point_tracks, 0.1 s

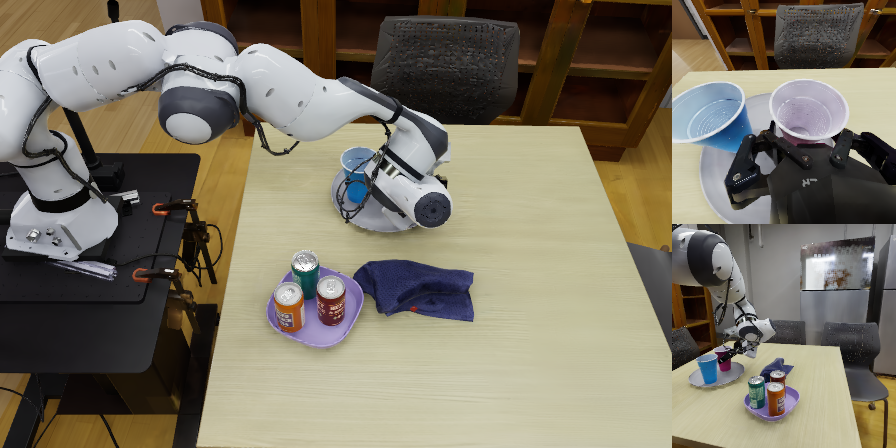R 179 -111 1346, 1 -25 97, 100 2 -1, 88. Camera 1003, 0 -66 -75
0: (416.9, 187.4, 1.230)
1: (388.1, 177.5, 1.347)
2: (433.1, 178.2, 1.346)

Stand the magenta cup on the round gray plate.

0: (417.0, 186.9, 1.229)
1: (388.6, 176.7, 1.345)
2: (433.6, 177.7, 1.344)
